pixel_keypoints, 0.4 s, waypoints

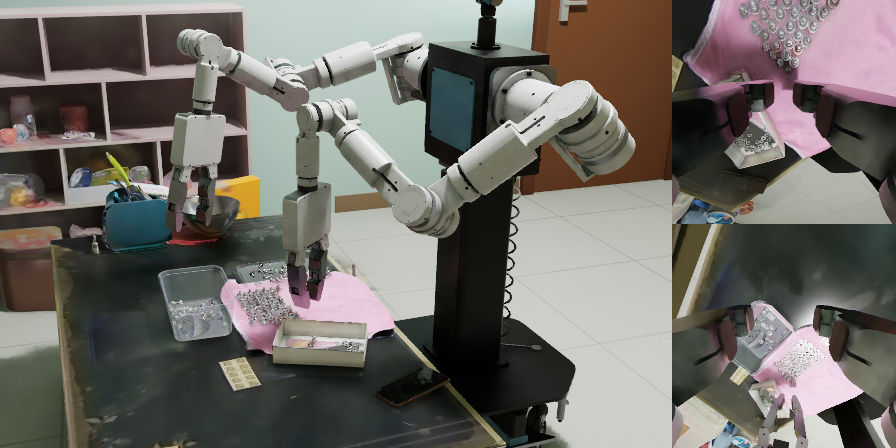R -377 -2 2023, -16 96 23, 51 -12 85, 101. L -68 185 1904, -2 94 34, 52 -28 81, 39. Camera 887, 0 -94 -34

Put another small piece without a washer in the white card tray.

L473548501478610500467622503
